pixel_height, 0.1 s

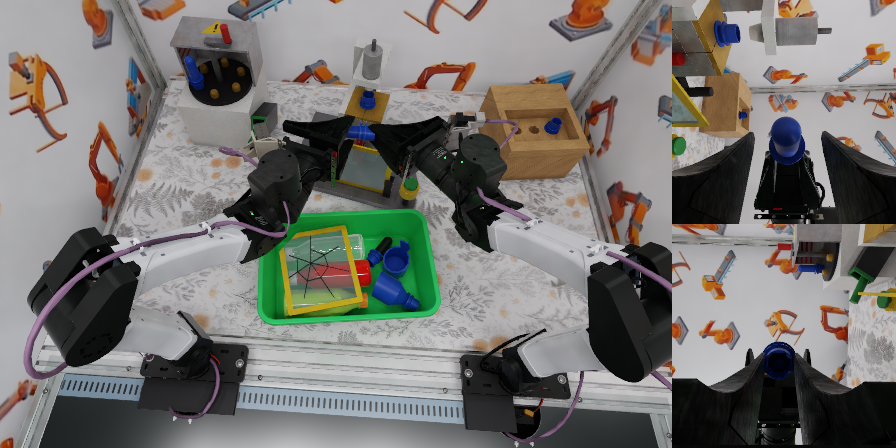R 81 565 488, -62 0 79, -1 100 0, 25. L 21 563 487, 37 -1 93, 0 -100 0, 60. Camera 850, 1 88 47, 100 -1 0

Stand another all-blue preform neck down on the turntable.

R378133285500500500488 L345133285500500501496
